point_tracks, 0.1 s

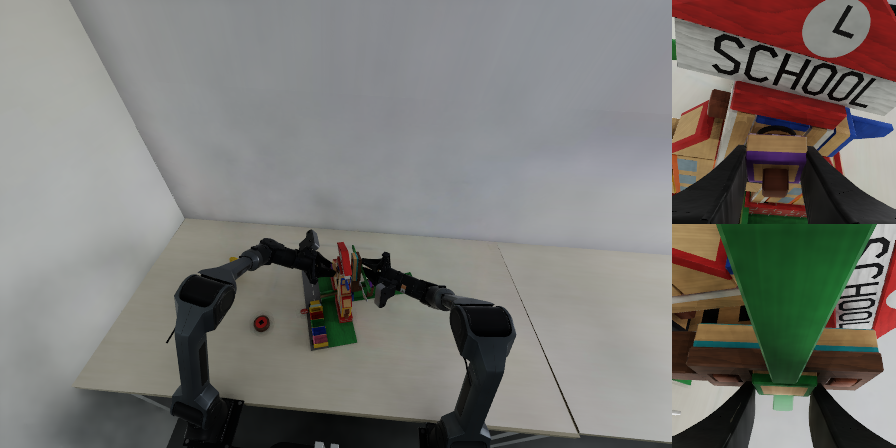R 93 138 877, -81 -31 50, 0 -85 -53, 30. L -17 145 858, 86 33 39, 18 52 -84, 31. Camera 906, 3 -69 -72
0: (398.2, 281.3, 0.818)
1: (363.9, 271.9, 0.891)
2: (364.7, 260.1, 0.864)
10: (296.5, 258.5, 0.812)
11: (332.1, 274.5, 0.837)
12: (329.5, 264.1, 0.880)

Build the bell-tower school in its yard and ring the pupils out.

0: (398.1, 281.8, 0.818)
1: (364.1, 269.0, 0.883)
2: (364.4, 264.3, 0.873)
10: (296.4, 258.5, 0.812)
11: (331.2, 271.3, 0.850)
12: (330.2, 267.1, 0.867)
